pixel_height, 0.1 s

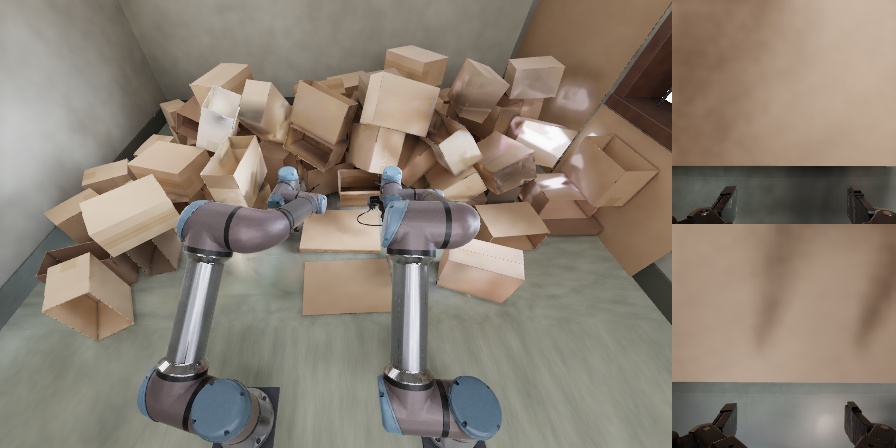R 203 993 870, 0 100 0, 5 0 100, 87. L -209 993 881, 0 100 0, -5 0 -100, 88. Camera 1046, -2 75 66, 100 3 0

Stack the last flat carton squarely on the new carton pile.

R384225053500500500499 L299236059500497501500
